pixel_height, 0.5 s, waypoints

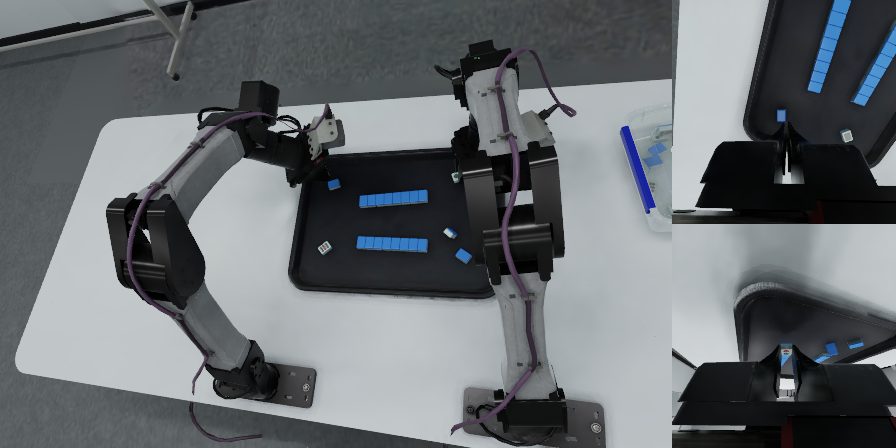R -16 792 426, -10 99 -4, 20 -2 -98, 15. L -280 767 455, 56 82 10, 17 0 -98, 0. Camera 837, -29 87 39, 95 32 0

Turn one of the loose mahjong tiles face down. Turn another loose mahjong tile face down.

R460148094536447443485
